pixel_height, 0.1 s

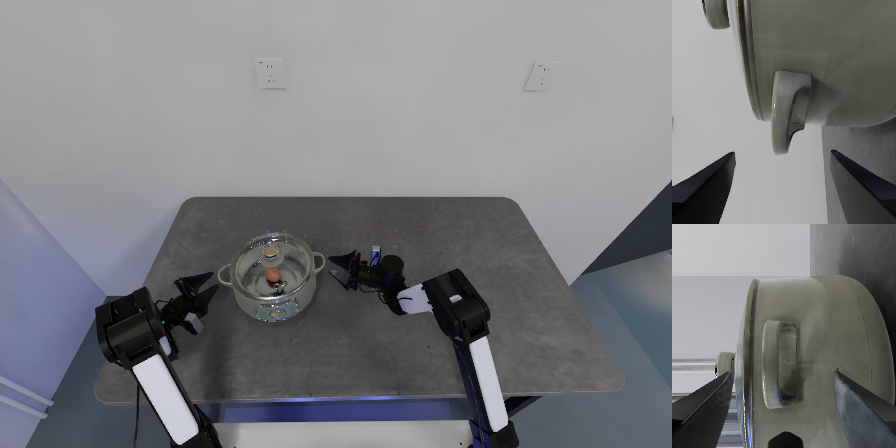R 5 775 581, -94 3 35, 1 100 -3, 59. L -331 768 516, 59 0 80, 0 100 0, 59. Camera 884, 2 72 70, 100 -2 0

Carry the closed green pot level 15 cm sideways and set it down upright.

R337265119502498501501 L207284123499502500501
